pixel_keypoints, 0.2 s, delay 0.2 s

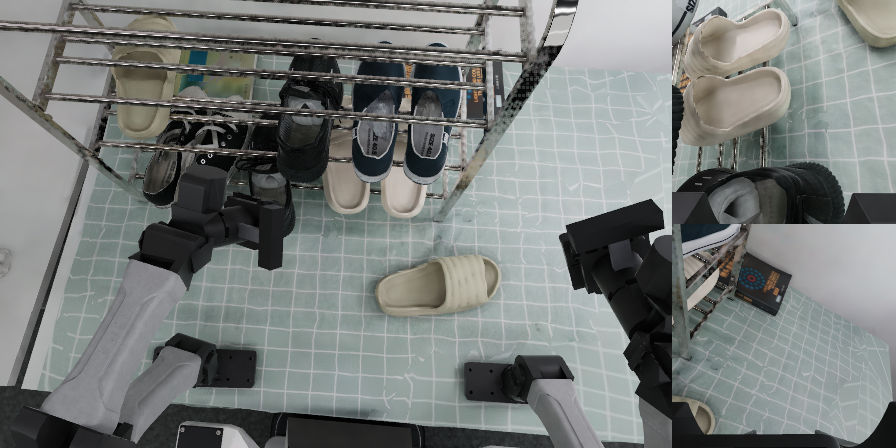R 379 33 653, 6 -60 80, 89 -33 -32, 49. L -131 -23 801, 60 -15 78, -7 97 24, 32. Camera 915, 0 -30 -96

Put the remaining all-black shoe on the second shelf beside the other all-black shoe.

R793624500729545501782521499 L376491502430492501431455500
